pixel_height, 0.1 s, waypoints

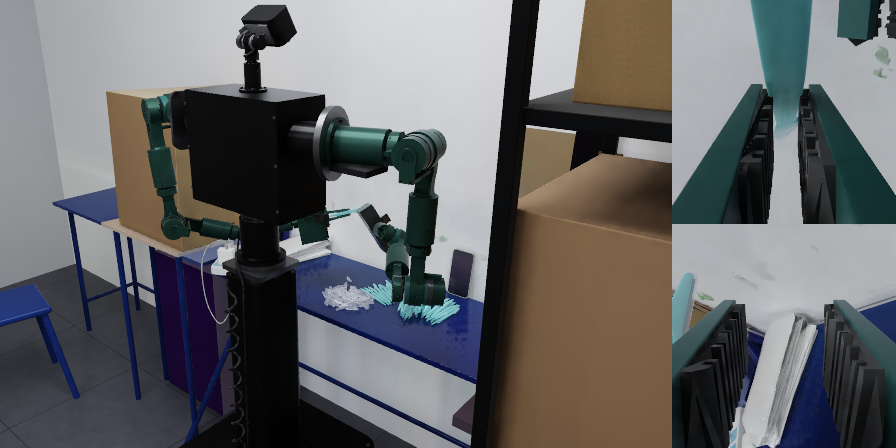R 113 672 1839, -10 26 96, 54 82 -17, 27. L 34 645 1880, 98 -18 8, 20 94 -27, 10. Camera 920, 0 34 94, 100 0 0

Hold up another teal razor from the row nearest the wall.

R381244179480488459501 L345218249520493516490
